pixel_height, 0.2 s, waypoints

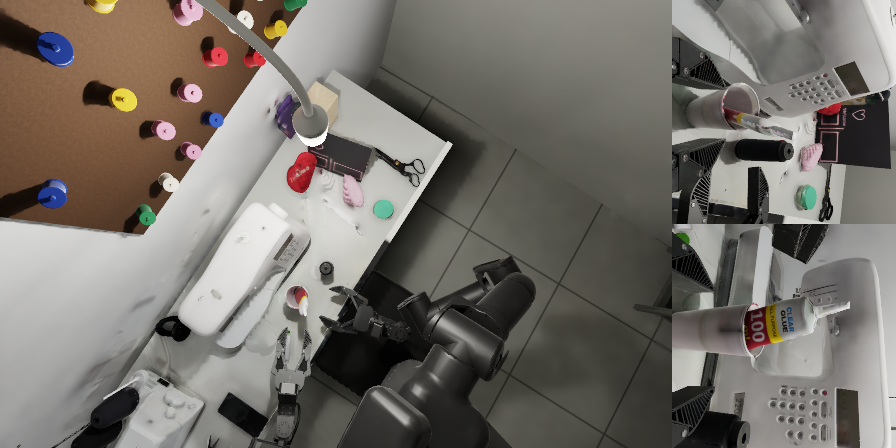R -38 1050 -129, -93 15 33, 33 0 94, 86. L -117 974 -209, 5 51 86, 99 8 -10, 50. Camera 1154, 0 99 11, 100 0 0

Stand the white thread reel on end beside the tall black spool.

R340294135499494497501 L296332180500500500501
